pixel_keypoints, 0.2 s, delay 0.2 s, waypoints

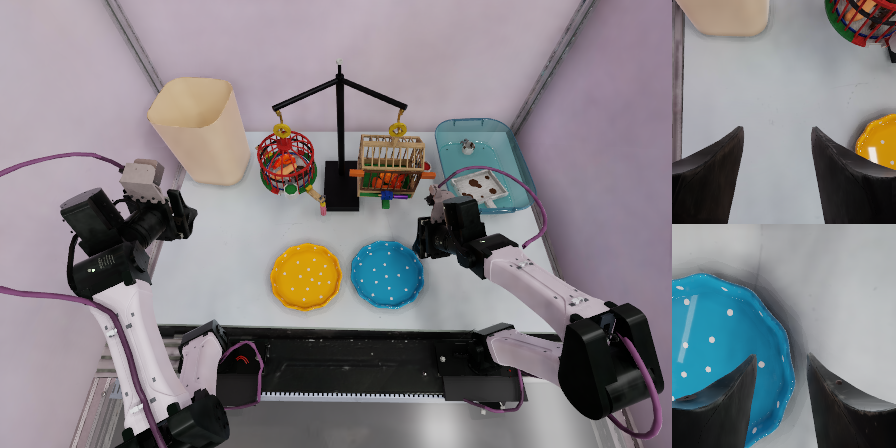R 224 54 852, -28 -13 95, 96 -13 27, 35. L -325 -28 685, 13 -56 82, 99 10 -9, 48. Camera 849, -3 -51 -86

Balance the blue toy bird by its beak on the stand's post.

R628549483589544488610542489 L313532501363482500330476501
